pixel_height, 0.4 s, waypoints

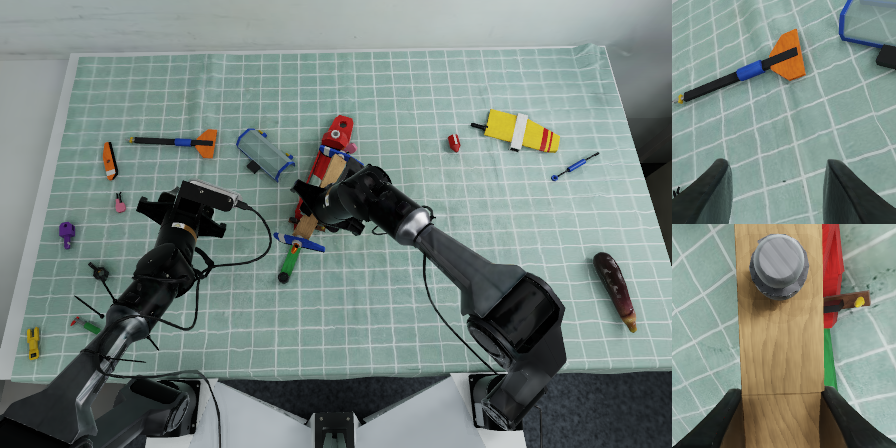R -38 785 321, -38 90 21, 80 43 -42, 30. L -266 750 335, -15 62 77, 88 43 -18, 38. Camera 928, 0 93 36, 100 0 0

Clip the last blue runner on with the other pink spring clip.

R314213143500500500487 L132204098496461464499
